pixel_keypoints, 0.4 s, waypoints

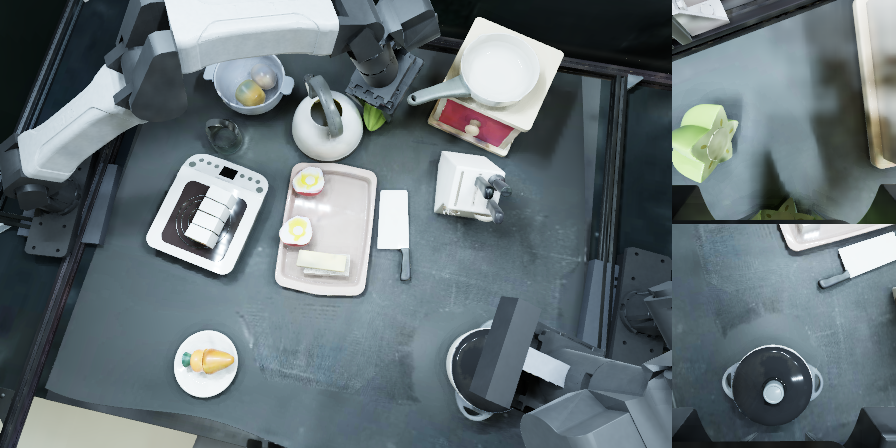R 238 177 510, -25 10 96, 39 -90 19, 39. L 74 -199 763, 30 4 95, 81 51 -28, 41. Camera 712, -1 -24 -97

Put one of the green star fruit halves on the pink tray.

R809758490707758490720679494 L525296494555342496528321494
